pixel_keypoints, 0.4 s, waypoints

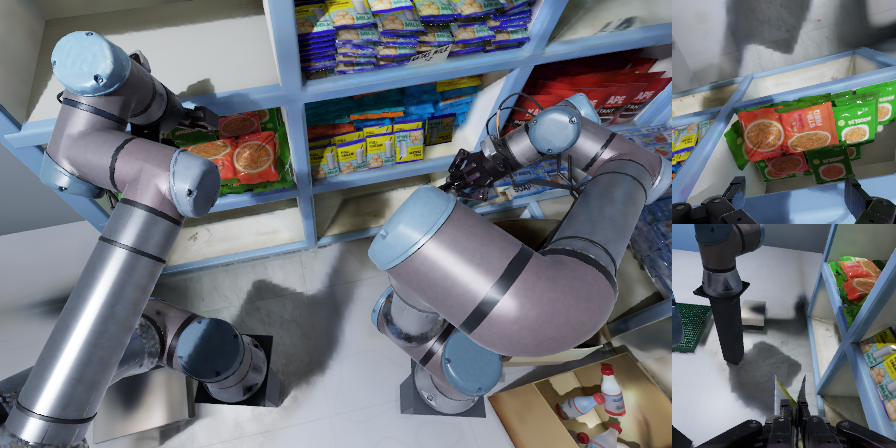R 250 -77 929, -67 42 61, -22 -90 37, 10. L -290 -187 785, 2 0 100, -100 -3 2, 88. Camera 1346, 0 -49 -87

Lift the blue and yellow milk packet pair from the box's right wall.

R640397472595448465591437463
